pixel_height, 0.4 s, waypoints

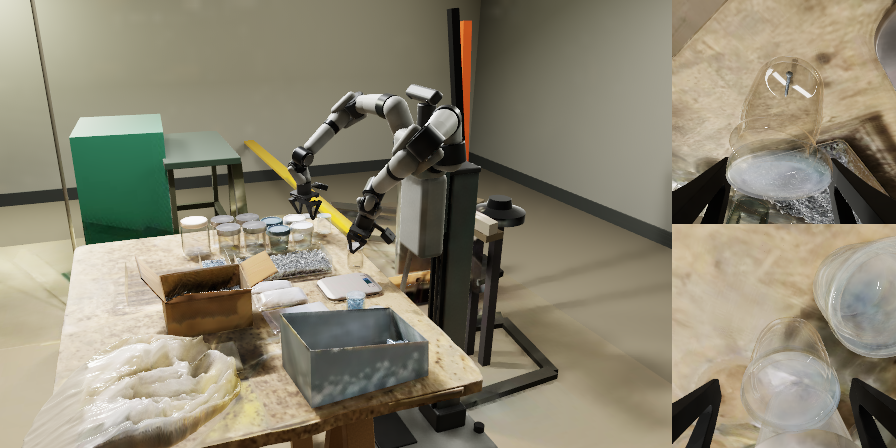R -116 757 2183, 5 100 7, 71 1 -70, 75. L 64 746 1833, -27 92 28, -34 18 -92, 55. Camera 831, 0 34 94, 100 0 0

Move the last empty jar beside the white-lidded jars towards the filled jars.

R306215071500500500498 L356246082500501500490
